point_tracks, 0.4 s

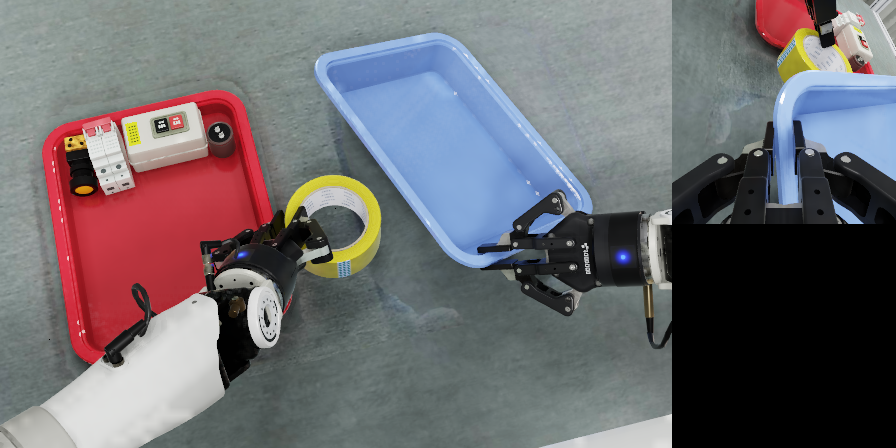R 169 35 946, -88 7 47, -15 -98 -13, 16. L -51 -5 987, 22 -48 85, -94 13 31, 24. Camera 991, 0 -39 -92
0: (605.0, 250.2, 0.889)
1: (494.1, 272.7, 0.948)
2: (489.8, 240.2, 0.943)
10: (259.8, 275.9, 0.885)
11: (272.8, 222.5, 0.994)
12: (308.9, 217.3, 0.980)

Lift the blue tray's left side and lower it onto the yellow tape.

0: (596.3, 258.5, 0.890)
1: (486.5, 273.1, 0.952)
2: (483.8, 255.4, 0.948)
10: (301.4, 274.3, 0.914)
11: (323.2, 222.4, 1.019)
12: (339.3, 220.8, 1.012)
